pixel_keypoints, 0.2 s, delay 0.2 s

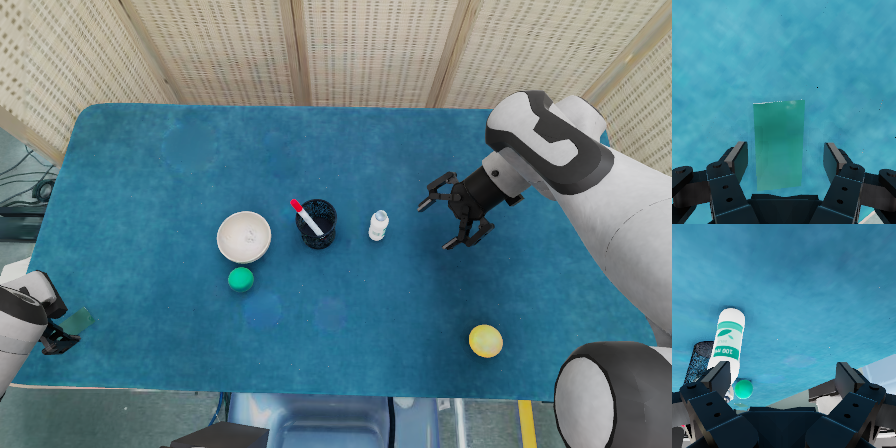R 200 7 799, -61 57 55, 47 82 -33, 85. L -571 217 826, 1 35 94, 64 71 -28, 62. Camera 876, -1 -36 -93

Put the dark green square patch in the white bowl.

R663501425600515457632587455 L190641518242677515224628516
